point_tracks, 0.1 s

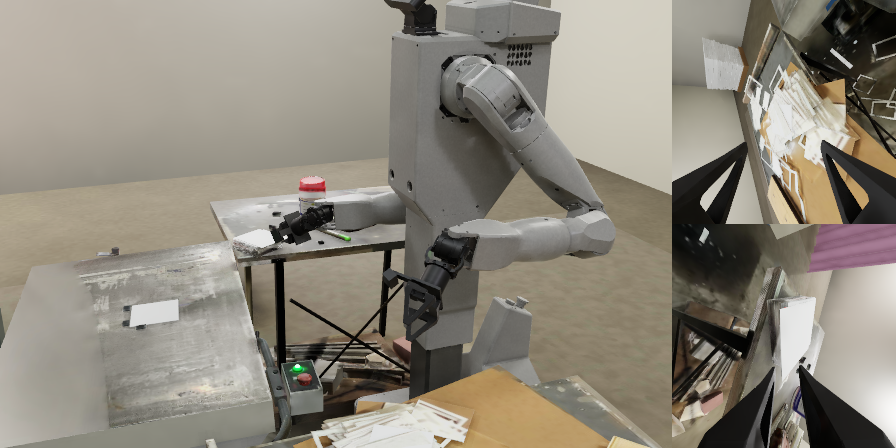R -175 41 2411, -61 33 72, -42 -91 6, 28. L 154 218 1548, -48 79 -38, 17 51 84, 88. Base. Camera 932, 0 -94 -34
0: (303.6, 224.4, 2.325)
1: (285.4, 243.1, 2.410)
2: (279.3, 229.8, 2.413)
10: (434.1, 281.1, 1.594)
11: (411.7, 337.8, 1.594)
12: (407.4, 317.5, 1.502)
base: (0.000, 0.000, 0.000)

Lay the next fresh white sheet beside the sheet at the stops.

0: (303.2, 225.3, 2.327)
1: (285.1, 243.9, 2.413)
2: (279.0, 230.4, 2.415)
10: (434.1, 281.1, 1.594)
11: (411.7, 337.9, 1.594)
12: (407.4, 317.4, 1.502)
